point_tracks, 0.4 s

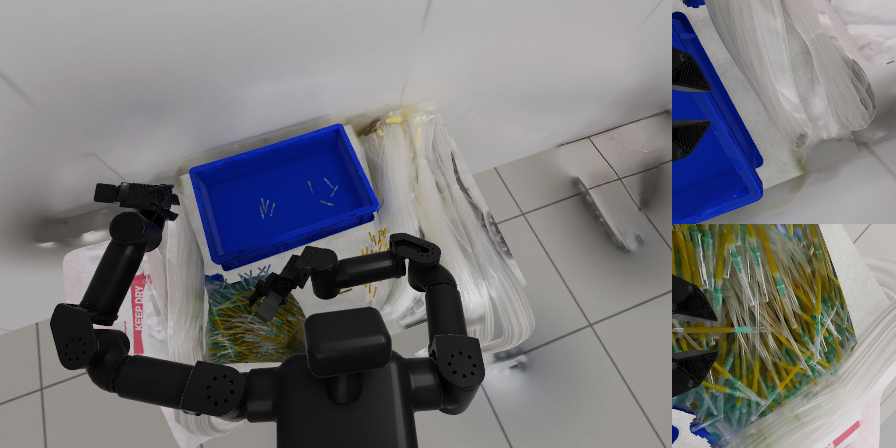R -244 254 1195, -53 49 69, -78 -61 -16, 27. L -484 -45 1136, -10 10 99, 11 -99 11, 26. Camera 1297, 1 -38 -92
0: (274.0, 291.0, 1.111)
1: (264.1, 309.4, 1.198)
2: (252.0, 300.8, 1.191)
10: (159.3, 202.8, 1.017)
11: (174.8, 201.4, 1.138)
12: (172.5, 216.6, 1.133)

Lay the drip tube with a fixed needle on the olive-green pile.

0: (288.7, 278.7, 1.127)
1: (280.9, 297.9, 1.217)
2: (269.2, 288.9, 1.214)
10: (159.2, 202.8, 1.017)
11: (174.8, 201.2, 1.138)
12: (172.4, 216.7, 1.133)
